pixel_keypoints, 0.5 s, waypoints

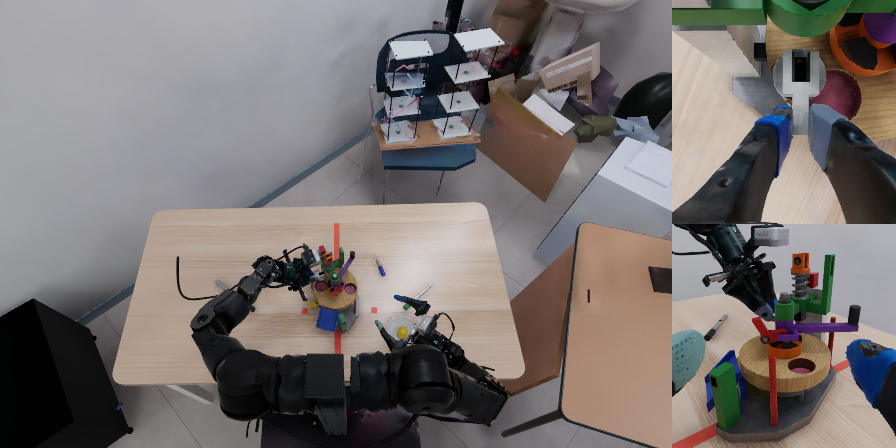R 137 230 1076, -80 -57 18, 59 -69 42, 83. L -70 159 1206, 57 19 80, 41 78 -48, 8. Camera 1224, -2 -52 -86

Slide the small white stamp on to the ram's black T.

R589671500540654498562605501 L453573502480582503478575500
